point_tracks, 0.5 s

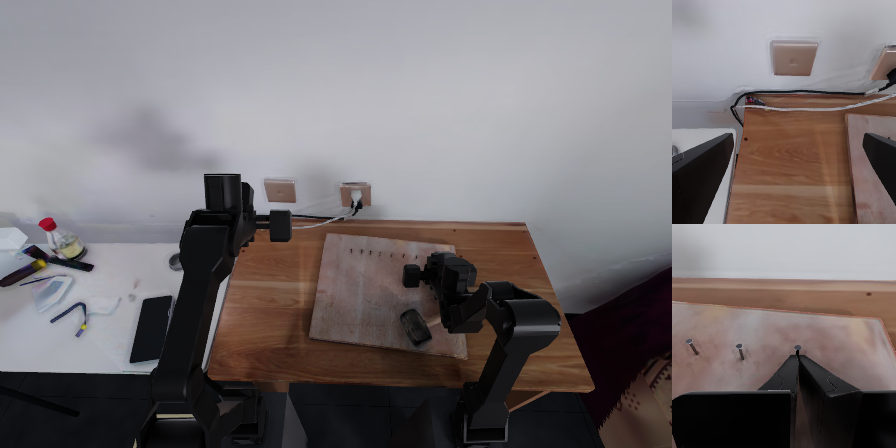R 270 108 958, -1 -42 91, 100 -1 1, 0. L -180 -9 732, 2 -17 99, 100 1 -1, 86. Camera 838, 0 -63 -77
0: (444.5, 287.4, 0.849)
1: (428.1, 262.2, 0.957)
2: (435.2, 262.1, 0.958)
10: (235.8, 230.5, 0.614)
11: (277.3, 220.3, 0.732)
12: (228.4, 219.8, 0.733)

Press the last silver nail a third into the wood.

0: (446.6, 280.1, 0.835)
1: (427.1, 255.4, 0.943)
2: (439.6, 255.3, 0.943)
10: (235.8, 230.6, 0.614)
11: (277.3, 220.3, 0.732)
12: (228.4, 219.8, 0.733)
